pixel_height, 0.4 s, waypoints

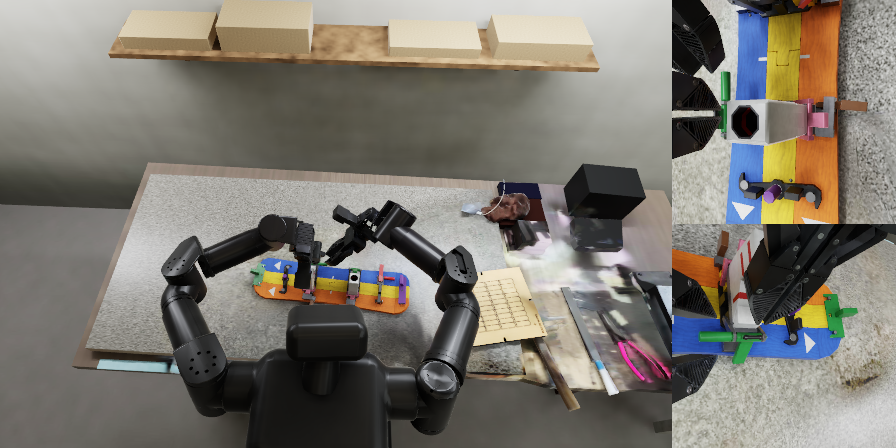R -22 1260 647, -63 76 -16, 7 26 96, 33. L -82 1236 628, 3 97 25, -100 1 10, 5. Camera 1344, 0 85 53, 100 0 0

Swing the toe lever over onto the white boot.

R330258085500500500501 L311260108501499501499
